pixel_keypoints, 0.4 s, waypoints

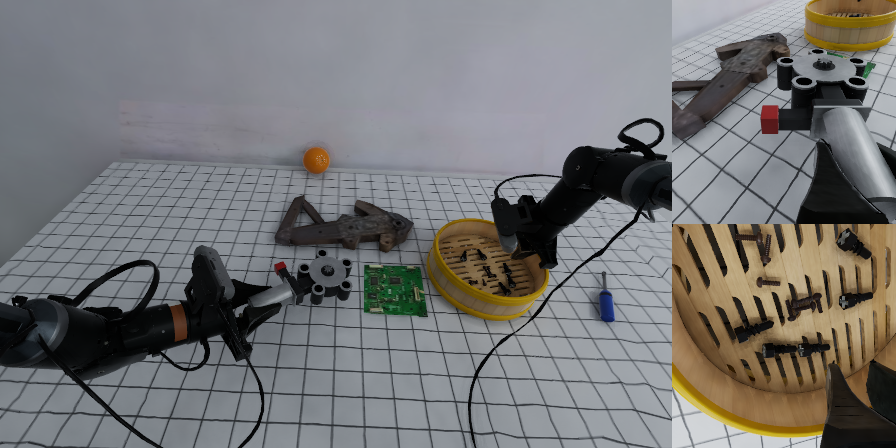R 357 49 607, -1 55 84, 6 -83 55, 20. L -108 123 491, 74 -6 67, 54 64 -55, 29. Camera 512, 4 -73 -68

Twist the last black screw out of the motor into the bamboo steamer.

R713490512680552512676530507 L360605611437598587433585557
